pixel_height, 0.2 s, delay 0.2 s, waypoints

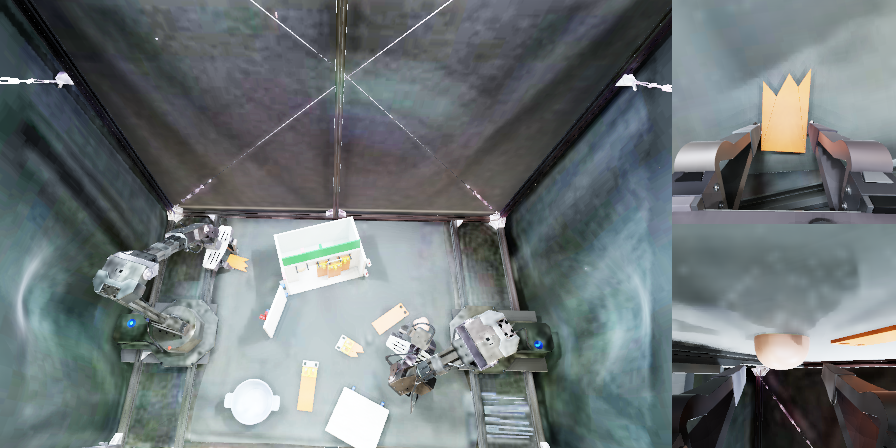R 275 1201 242, 44 50 75, -86 0 50, 60. L -334 1224 490, 21 98 -4, -25 1 -97, 43. Camera 1242, 1 89 46, 100 -2 0

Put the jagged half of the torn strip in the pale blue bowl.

R420329030500500499501 L230258071500500500484
